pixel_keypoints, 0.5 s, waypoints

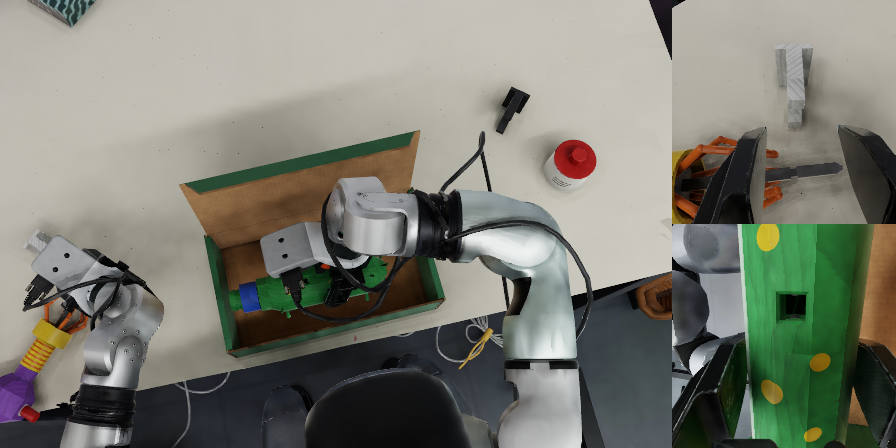R -11 72 824, -21 53 82, -22 -85 48, 51. L -345 58 880, -66 -26 70, 56 -79 24, 39. Camera 933, 0 -27 -96

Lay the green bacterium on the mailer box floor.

R493509504482600517474569492 L278612500255537501223595499
